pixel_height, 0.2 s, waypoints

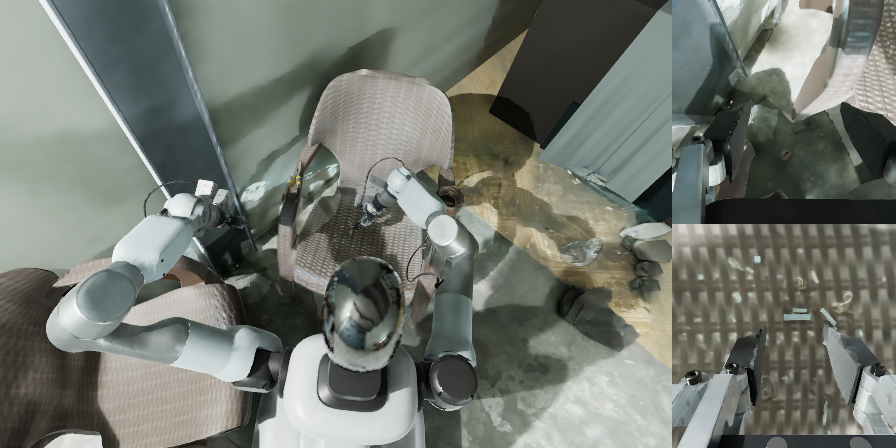R 107 1314 760, -46 89 -4, 23 16 96, 40. L -296 1070 626, 18 88 43, 96 -7 -27, 62. Camera 1393, 2 87 50, 100 -2 0

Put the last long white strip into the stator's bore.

R355227047499500500500 L238221322499500500501
